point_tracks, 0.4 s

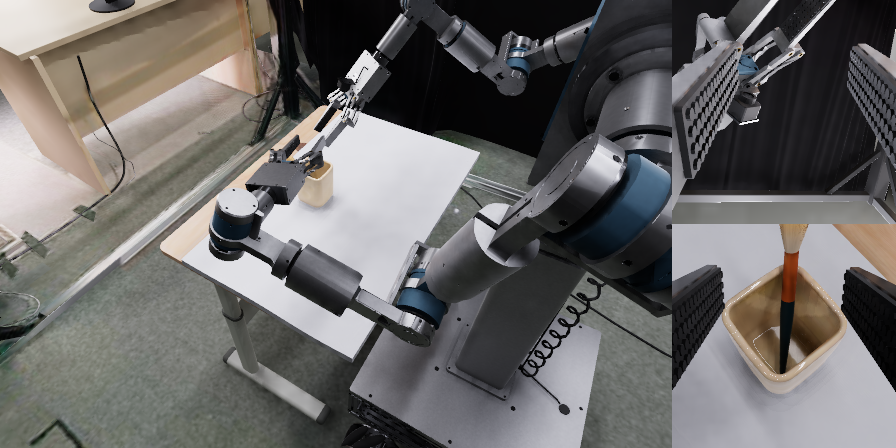R -32 -220 1056, -59 68 42, -34 -69 64, 55. L -58 -179 934, 31 -59 75, -94 -10 31, 51. Camera 856, 0 -68 -73
0: (352.9, 95.2, 1.005)
1: (328.1, 143.4, 1.032)
2: (318.4, 126.5, 1.080)
10: (287.5, 168.9, 0.844)
11: (294.2, 141.1, 0.945)
12: (324.5, 142.3, 0.922)

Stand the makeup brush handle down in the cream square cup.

0: (353.0, 94.2, 1.005)
1: (328.2, 142.5, 1.032)
2: (318.5, 125.5, 1.080)
10: (287.5, 168.9, 0.844)
11: (294.0, 141.0, 0.945)
12: (324.6, 142.3, 0.922)
